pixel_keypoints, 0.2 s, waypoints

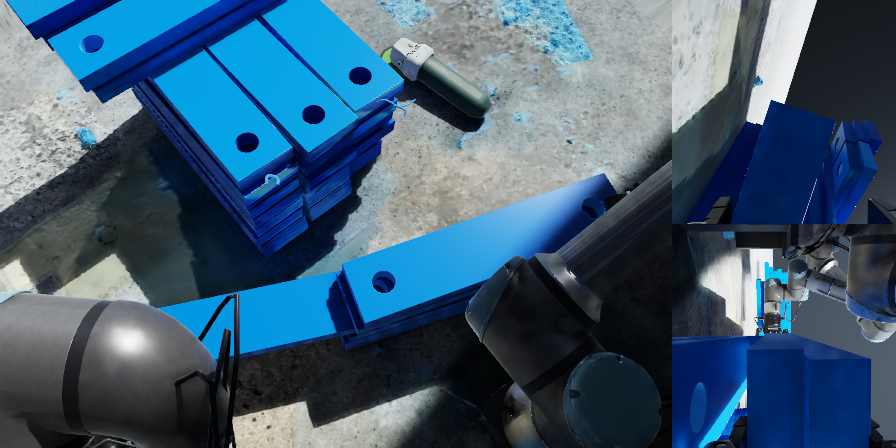R 489 -21 1018, -95 27 -17, 3 -43 -90, 69. L -346 226 950, -22 -88 42, -29 -35 -89, 88. Camera 1100, 0 -42 -91

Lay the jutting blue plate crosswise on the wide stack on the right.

R824456502763489484775472521 L305803500280689500319702500
